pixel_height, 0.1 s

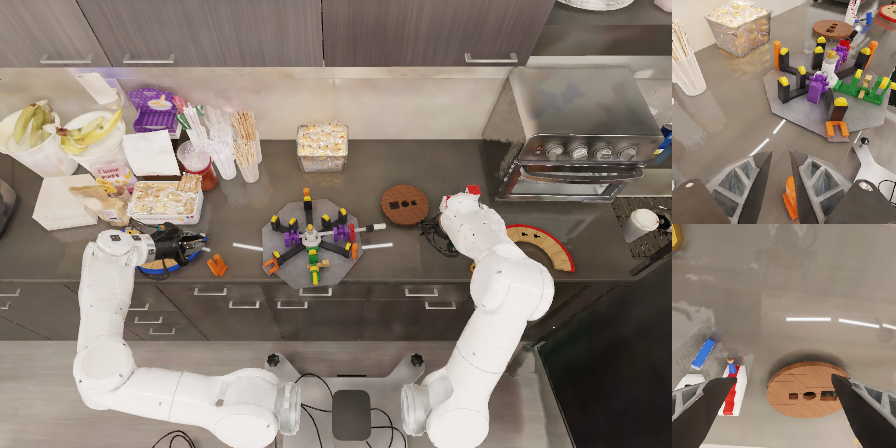R 304 1101 640, -3 92 39, -99 2 -11, 74. L -393 1058 583, 61 62 49, 61 2 -79, 14. Camera 1234, 0 86 51, 100 1 0

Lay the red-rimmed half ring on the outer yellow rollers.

R445232133502484493501 L203240176500500500501
